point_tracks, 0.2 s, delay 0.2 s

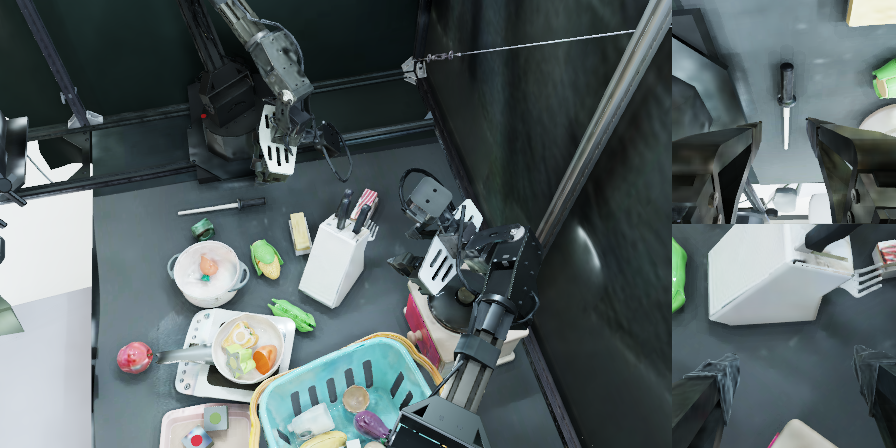R 103 39 966, -62 2 79, 55 -70 45, 47. L -143 -94 1170, -34 54 77, 12 84 -53, 33. Camera 1034, 0 -54 -84
0: (463.8, 250.0, 0.872)
1: (391.9, 265.2, 0.951)
2: (413.8, 233.7, 0.981)
10: (276.2, 131.6, 1.078)
11: (259.7, 185.1, 1.156)
12: (258.0, 162.5, 1.184)

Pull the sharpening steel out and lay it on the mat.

0: (463.8, 250.0, 0.872)
1: (392.0, 264.9, 0.951)
2: (413.7, 233.9, 0.981)
10: (277.8, 130.4, 1.071)
11: (261.8, 184.9, 1.149)
12: (260.1, 161.9, 1.178)
